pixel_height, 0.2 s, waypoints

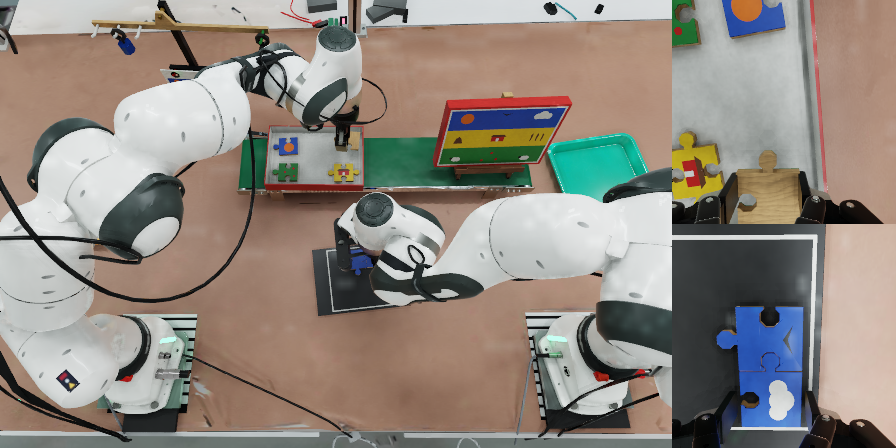R 76 1026 260, 6 100 0, -10 1 99, 61. L -5 916 550, 2 100 2, 12 -2 99, 51. Camera 1042, -3 95 32, 100 3 0

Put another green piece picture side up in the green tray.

R378252060501500500501 L344132178496495496459
